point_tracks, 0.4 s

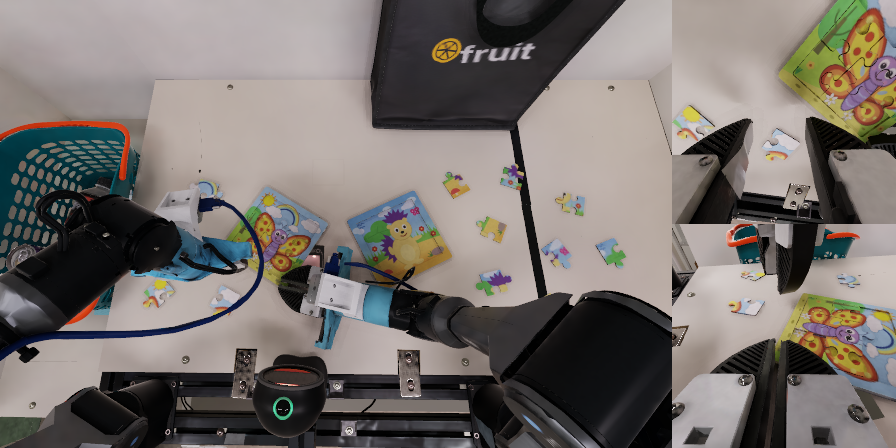R -85 107 557, -90 -9 43, 22 -94 26, 4. L -206 78 541, -2 27 96, 98 -16 6, 52. Camera 585, -1 -28 -96
0: (350.2, 297.8, 0.505)
1: (286.1, 291.4, 0.554)
2: (289.7, 277.9, 0.560)
10: (184.7, 257.3, 0.425)
11: (236.9, 265.8, 0.543)
12: (194.5, 273.0, 0.539)

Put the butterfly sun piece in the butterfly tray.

0: (355.0, 301.4, 0.519)
1: (295.2, 296.3, 0.577)
2: (298.5, 283.5, 0.583)
10: (107.0, 283.3, 0.423)
11: (172.7, 300.3, 0.534)
12: (141.0, 276.2, 0.545)
